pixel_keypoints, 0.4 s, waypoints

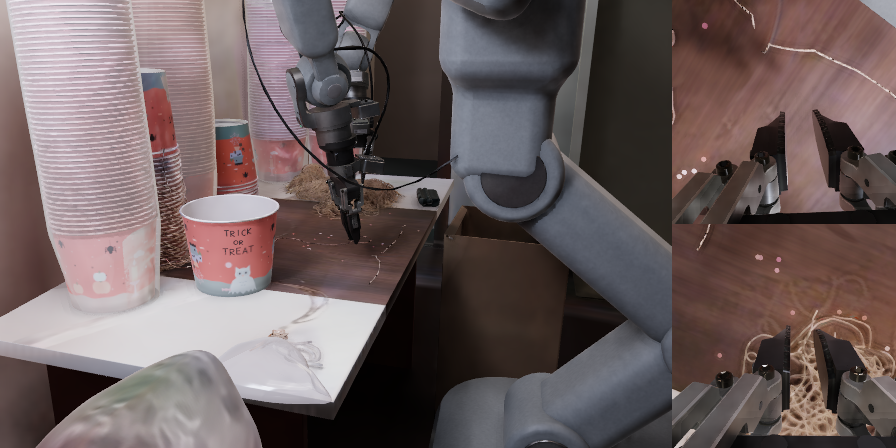R 51 -95 1449, 3 100 4, -100 4 -8, 18. L 32 23 1180, 16 93 34, 36 27 -89, 17. Camera 428, 0 -95 -30

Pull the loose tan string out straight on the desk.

R501354517512430515494431511 L502416583504509574508500577
